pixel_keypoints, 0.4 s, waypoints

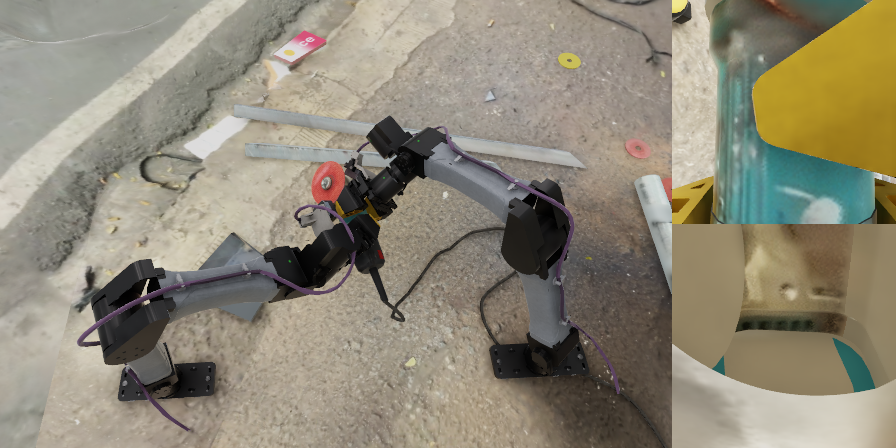R 30 -16 895, -69 61 39, 59 16 79, 61. L 52 16 879, 49 -39 78, 57 -53 -63, 61. Camera 945, -1 -46 -89

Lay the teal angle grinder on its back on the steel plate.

R554441517510493543522497503 L496542477533490482522505458
